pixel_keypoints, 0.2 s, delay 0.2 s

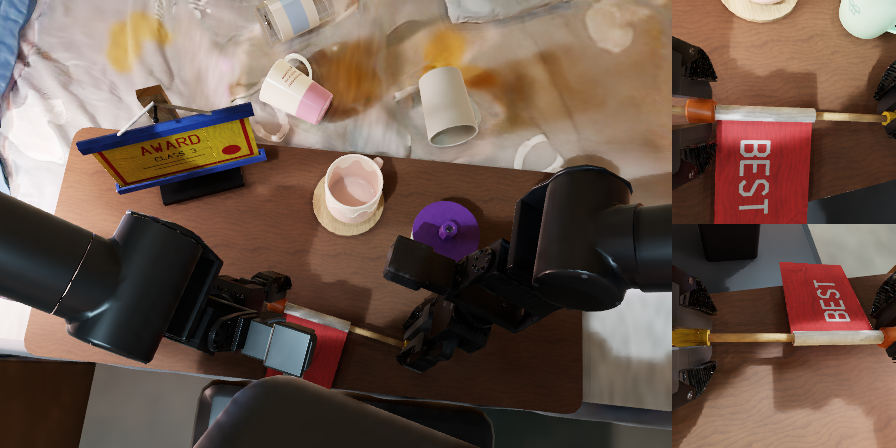R 103 170 796, -38 45 81, 27 -78 56, 15. L -84 116 806, 31 7 95, -26 96 2, 22. Camera 925, 0 -26 -97

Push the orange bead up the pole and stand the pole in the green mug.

R597629503551679508555661497 L418638497455637497459617497
